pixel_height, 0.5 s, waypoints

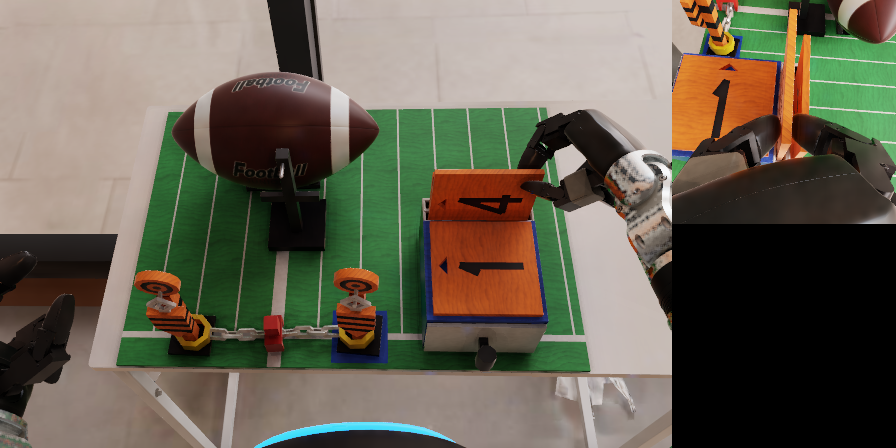R 174 604 410, -69 72 1, -3 -5 100, 6, tips -11 80 125, -11 94 123, -48 44 59. L -286 513 259, 63 -32 71, -72 10 69, 52, tips 13 55 125, 13 117 133, 47 44 55. Camera 757, -5 85 52, 100 5 0

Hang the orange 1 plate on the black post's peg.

R529183153501499500524t499490503i498506502m500500500 L041283244500500500506t500500500i500499500
